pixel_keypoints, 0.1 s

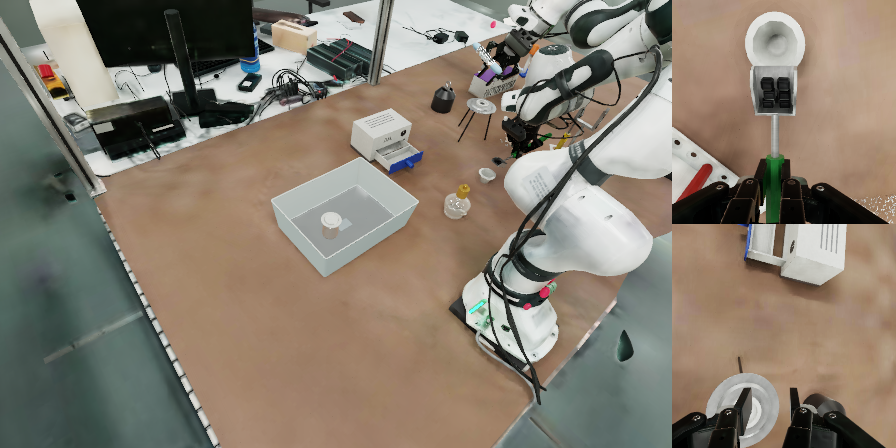R 494 -482 1183, -45 51 74, -60 -78 17, 37. L 598 -235 1183, 12 58 80, -46 -69 57, 16. Camera 788, 7 -65 -76

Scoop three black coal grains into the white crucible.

R677236500655295499641272501 L685355494675393492680398500
